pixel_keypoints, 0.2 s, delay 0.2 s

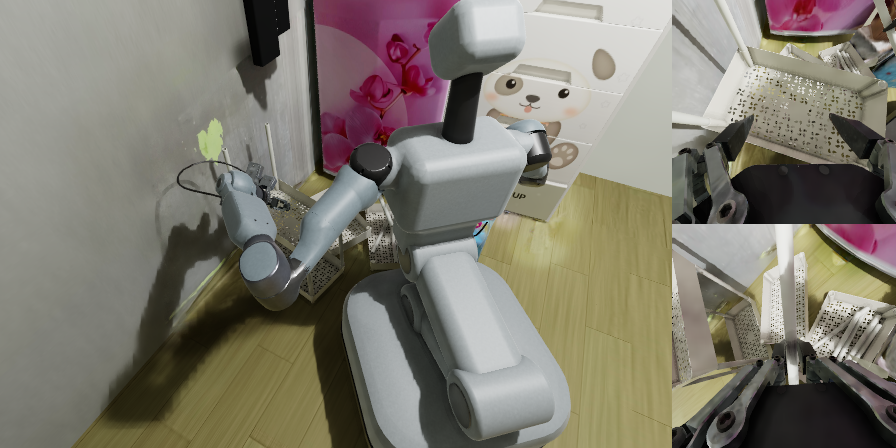R 167 -117 1442, -49 43 76, 80 -12 59, 15. L -206 -65 1280, 22 11 97, 94 26 -24, 101. Camera 1299, 0 -67 -74

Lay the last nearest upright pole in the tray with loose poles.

R559454561548480568552480557 L427463500459478499425465501
